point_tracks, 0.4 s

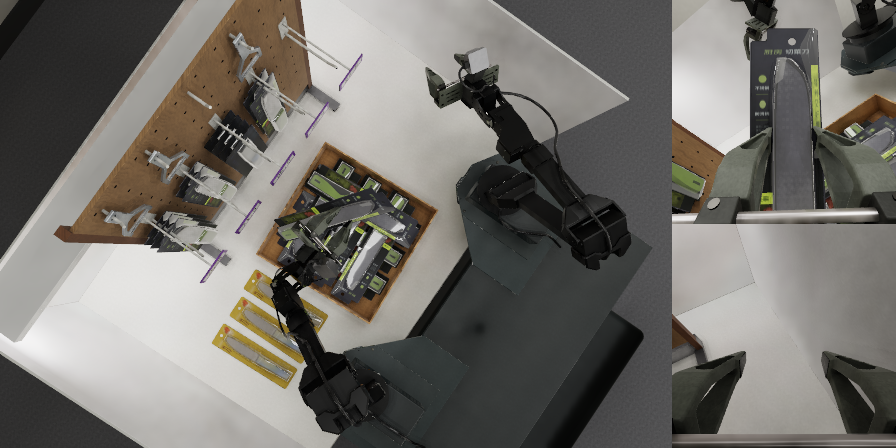R 247 -362 1184, -41 -69 60, 89 -44 11, 68. L 12 -12 1193, 63 -74 23, 59 65 48, 38. Camera 1436, 0 -5 -100
0: (474.0, 94.2, 1.113)
1: (427.1, 73.7, 1.179)
2: (460.7, 58.1, 1.189)
10: (307.6, 257.9, 1.165)
11: (348.6, 226.9, 1.207)
12: (333.9, 210.2, 1.179)

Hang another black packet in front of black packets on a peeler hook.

0: (474.0, 94.2, 1.113)
1: (427.0, 73.8, 1.179)
2: (460.6, 58.2, 1.189)
10: (311.6, 263.9, 1.166)
11: (336.5, 216.8, 1.175)
12: (329.3, 213.4, 1.166)
